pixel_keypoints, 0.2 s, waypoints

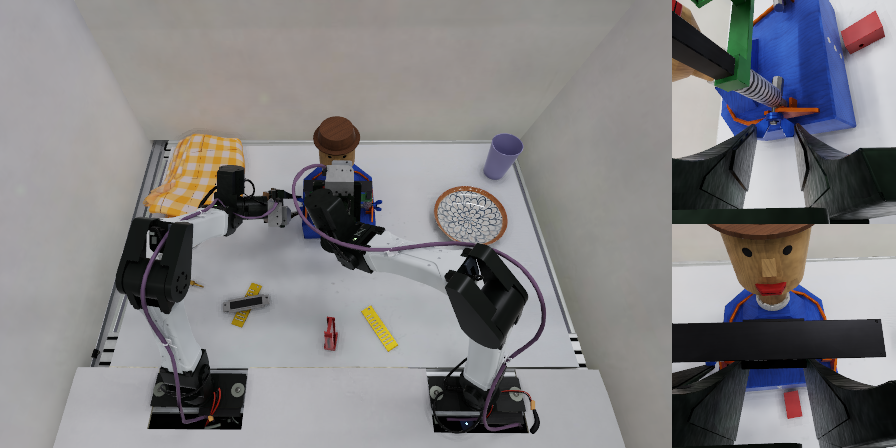R 5 -65 926, 4 -67 74, 100 2 -3, 52. L -101 -50 1013, 93 -5 36, 0 99 14, 39. Camera 935, -2 -53 -85

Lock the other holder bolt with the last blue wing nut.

R500511500495459499509460501 L415481503461477500461467501
